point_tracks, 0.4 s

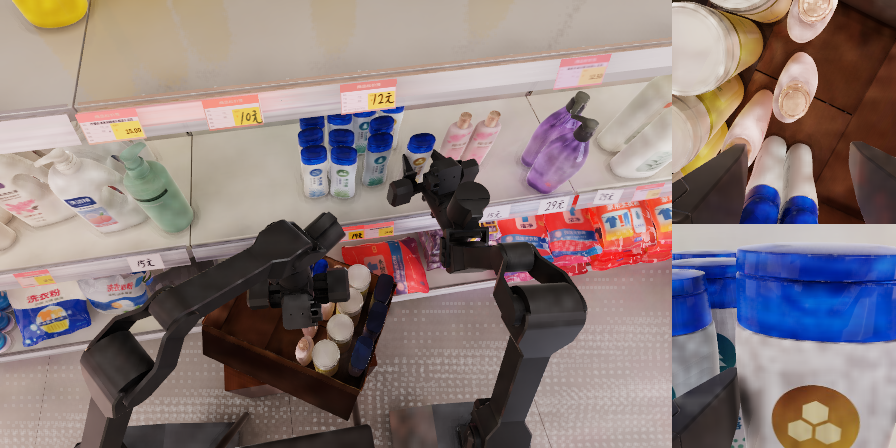R 171 -142 815, -33 -83 45, 95 -28 17, 52. L -65 155 780, 5 53 85, -100 9 1, 38. Camera 781, 1 -45 -89
0: (443.4, 202.3, 0.760)
1: (401.9, 160.7, 0.809)
2: (433.1, 152.0, 0.821)
10: (295.1, 276.7, 0.679)
11: (289.1, 302.6, 0.780)
12: (317.8, 300.1, 0.780)

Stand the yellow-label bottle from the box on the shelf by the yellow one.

0: (434.5, 186.6, 0.784)
1: (397.4, 146.1, 0.833)
2: (422.8, 139.2, 0.842)
10: (305.3, 291.5, 0.731)
11: (295.1, 304.3, 0.841)
12: (320.0, 314.0, 0.833)
